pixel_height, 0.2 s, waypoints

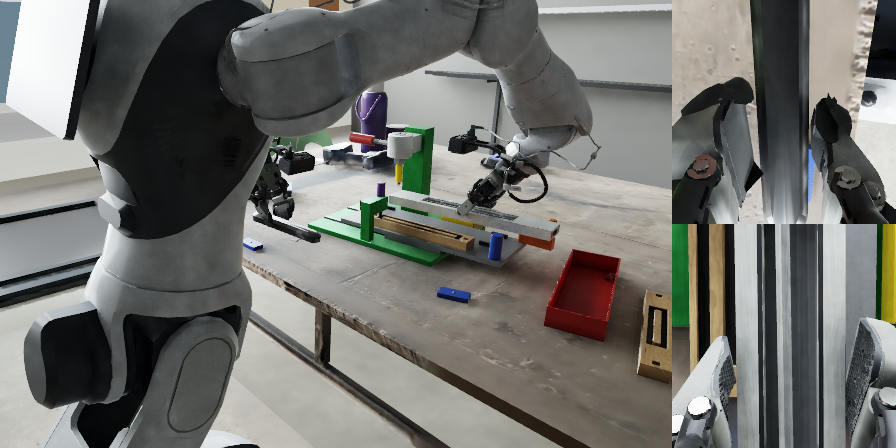R 279 343 992, -51 76 40, 63 0 78, 60. L -124 362 977, 30 91 -29, -68 -1 -74, 28. Camera 445, 0 36 93, 100 0 0

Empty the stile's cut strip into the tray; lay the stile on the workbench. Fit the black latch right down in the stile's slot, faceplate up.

R480201122501501499459 L270211088500498499472
